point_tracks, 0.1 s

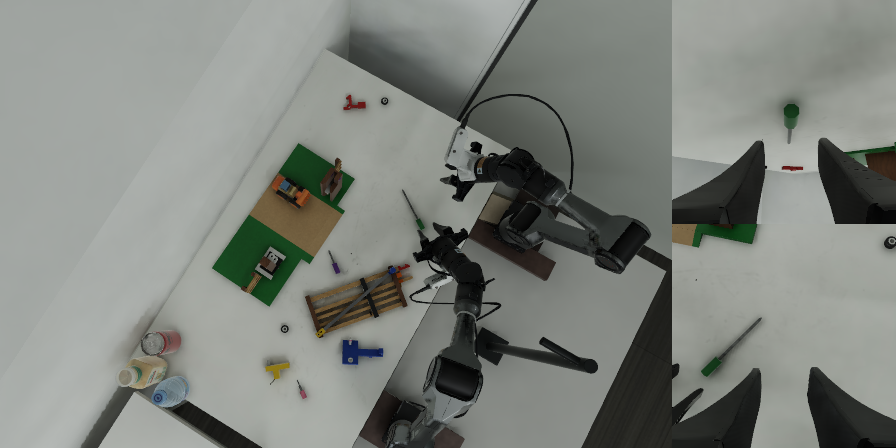R 274 -121 1319, -43 -3 90, 38 -91 15, 31. L 239 18 1406, -29 -48 83, -91 42 -7, 36. Camera 1440, 0 -17 -99
0: (482.8, 171.2, 1.211)
1: (445.6, 183.6, 1.316)
2: (452.8, 164.7, 1.323)
10: (450.1, 255.7, 1.306)
11: (418.9, 235.6, 1.403)
12: (438.2, 226.5, 1.408)

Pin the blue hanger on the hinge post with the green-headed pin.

0: (482.7, 171.2, 1.211)
1: (445.5, 183.5, 1.316)
2: (452.7, 164.7, 1.323)
10: (449.0, 255.2, 1.312)
11: (417.9, 235.3, 1.409)
12: (437.5, 226.1, 1.413)
